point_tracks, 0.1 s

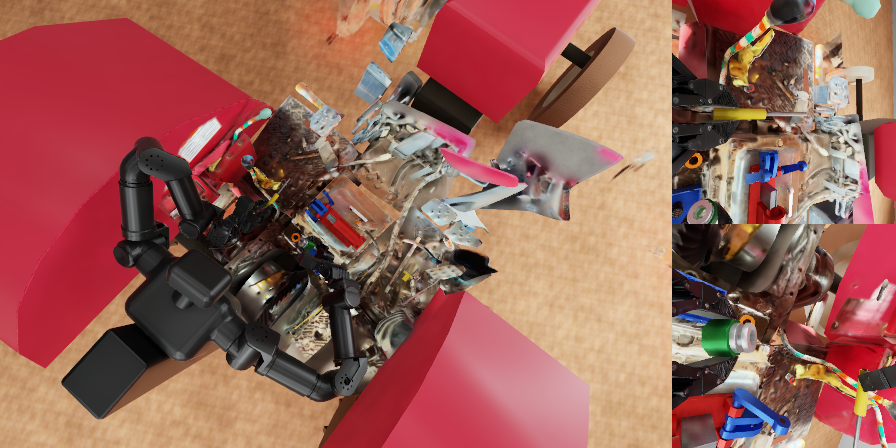R -115 83 1450, -46 -42 78, 50 -85 -16, 48. L -263 -70 1354, 44 -40 80, 76 64 -10, 16. Camera 1586, 0 -15 -99
0: (320.5, 258.6, 1.356)
1: (304.0, 251.1, 1.455)
2: (312.1, 237.1, 1.444)
10: (247.4, 217.7, 1.257)
11: (271.0, 208.7, 1.352)
12: (264.0, 202.7, 1.355)

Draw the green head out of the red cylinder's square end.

0: (327.6, 247.4, 1.317)
1: (311.0, 239.6, 1.416)
2: (317.3, 227.5, 1.406)
10: (247.3, 217.7, 1.257)
11: (269.4, 207.3, 1.352)
12: (265.5, 204.0, 1.354)
